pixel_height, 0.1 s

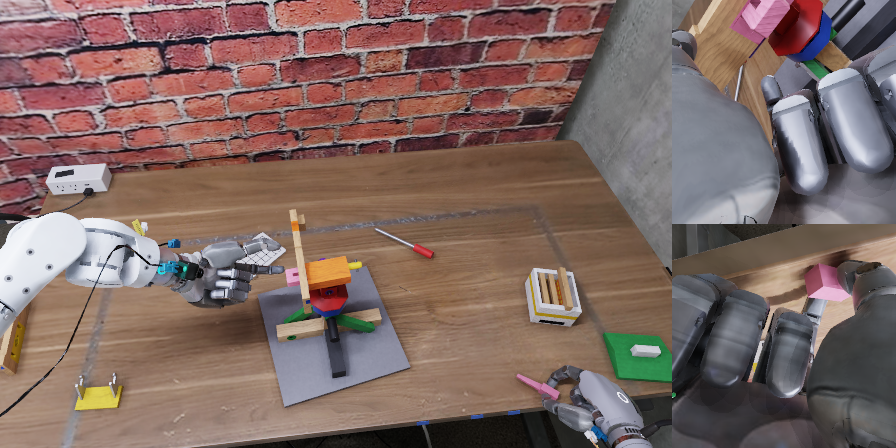R 394 864 325, -38 87 33, -66 0 -76, 12, tips -52 -155 227, -51 -174 227, -26 -147 133, -5 -150 127, 11 -158 120. L -102 652 468, 100 1 -3, -1 100 2, 56, tips -80 136 218, -79 203 218, -34 149 119, -14 153 120, 4 157 115. Camera 873, 0 76 65, 100 0 0

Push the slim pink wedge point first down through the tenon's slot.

R544381030501496498488m500500500r500500500l500500500 L270260234509505494503t500500500i500500500m500500500l500500500
